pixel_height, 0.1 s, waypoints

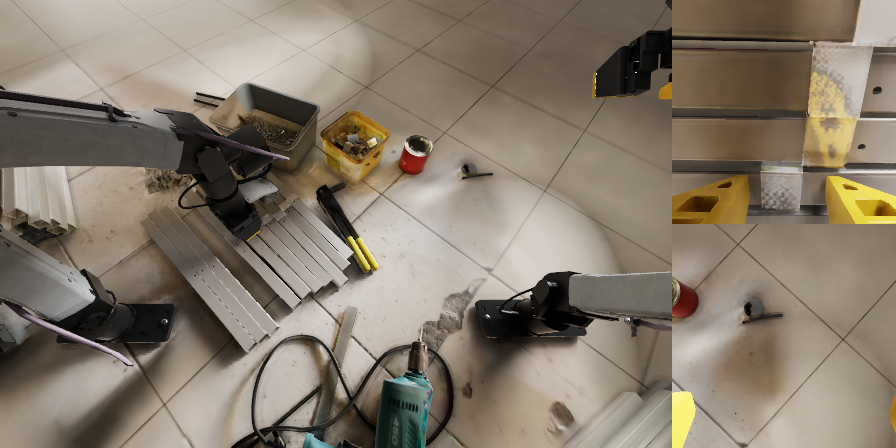R 438 235 351, 1 87 49, 100 -1 -1, 94. L -196 517 273, -1 100 -1, 72 0 -70, 36. Camera 552, 2 88 47, 100 -2 0

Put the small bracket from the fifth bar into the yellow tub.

R636090317 L242226033499500502501
